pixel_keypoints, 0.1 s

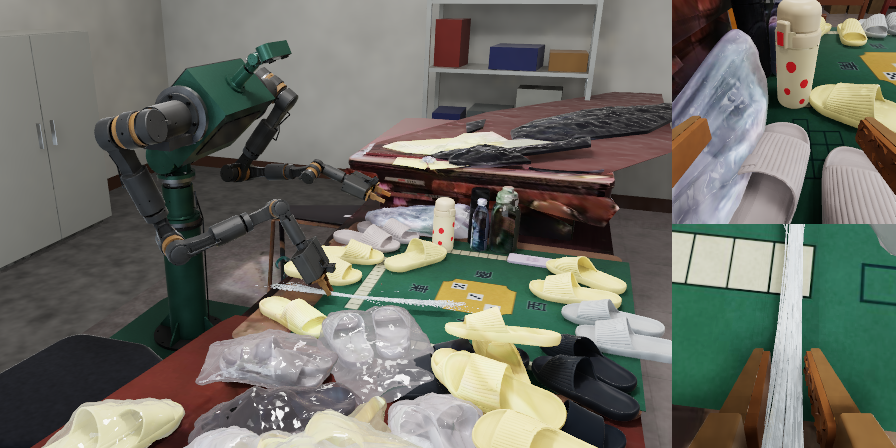R -22 192 1834, 49 85 18, -24 33 -92, 15. L 177 -98 2283, 89 43 -18, -33 32 -89, 72. Camera 853, 0 -94 -34

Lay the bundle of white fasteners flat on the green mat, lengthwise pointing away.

R471547501493596499491602504
